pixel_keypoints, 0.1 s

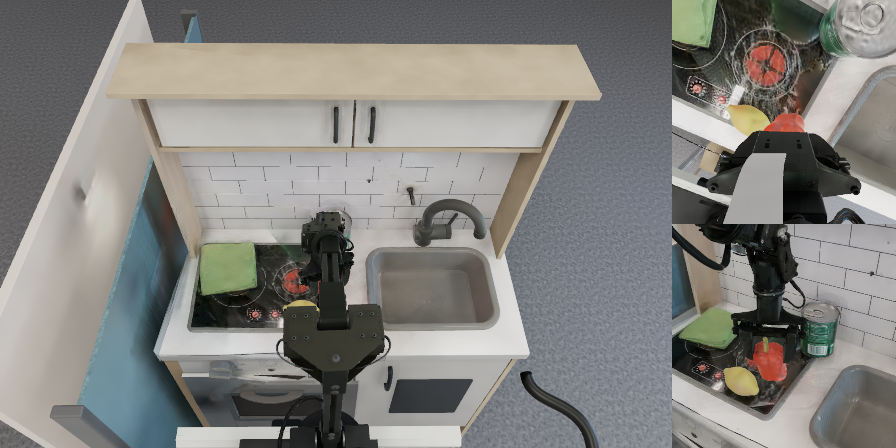R -16 100 892, -3 63 77, 89 -33 31, 42. Camera 857, 1 -61 -79

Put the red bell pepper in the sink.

R517517497500587502528571498
